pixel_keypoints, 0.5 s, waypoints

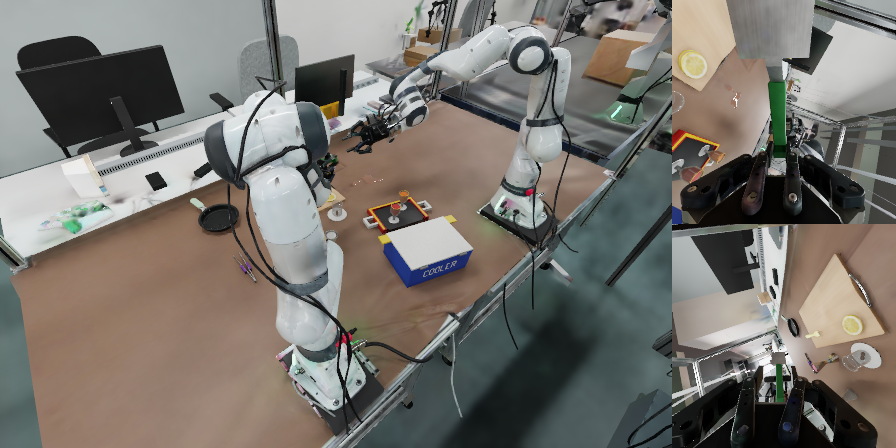R 45 -321 1325, -91 40 -5, 34 82 46, 45. L -5 -240 1216, 54 -51 67, -26 -86 -45, 20. Camera 964, 0 -72 -70

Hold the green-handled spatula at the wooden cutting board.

R538366500507369498513396502 L490417534506392533508399526
